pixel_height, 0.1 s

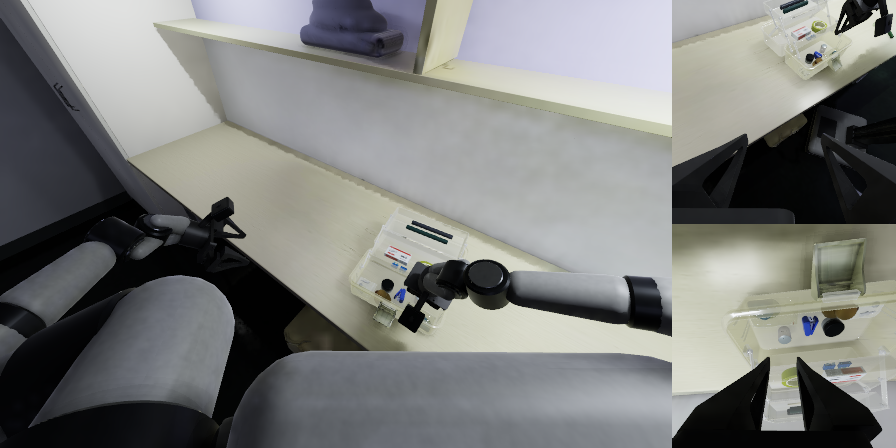R 222 578 331, 13 95 29, -79 -7 60, 32. L -231 483 401, 71 67 21, 32 -4 -95, 90. Base. Camera 683, 0 71 71, 100 0 0

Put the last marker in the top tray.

R435298106499504502507 L242248200500500500500 B500500500
